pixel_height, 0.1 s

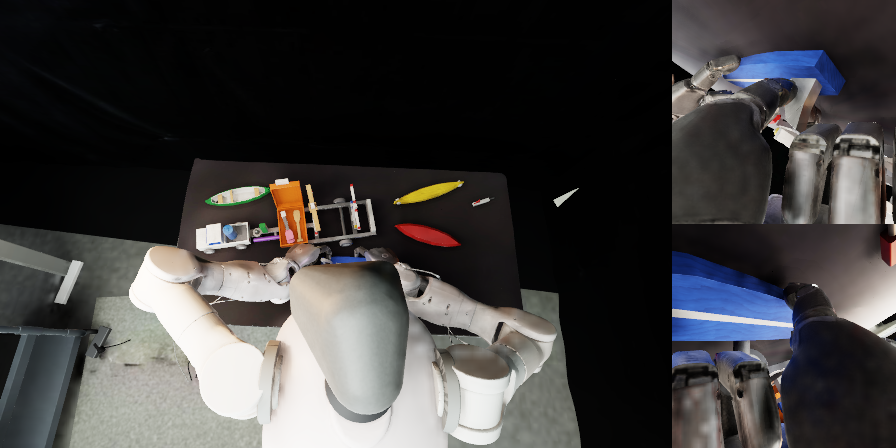R 81 1144 258, -44 90 -1, -4 -3 -100, 52, tips -48 -68 196, -45 -132 200, -20 -80 98, 0 -81 92, 18 -88 81. L -20 1125 268, 57 82 -5, 3 4 100, 7, tips -37 87 186, -36 107 191, -16 79 100, 3 80 94, 21 85 83. Camera 1156, 0 94 34, 100 0 0

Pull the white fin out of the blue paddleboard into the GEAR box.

R359266012500500500487t500500500i500500500 L329262034500500500493m500500500
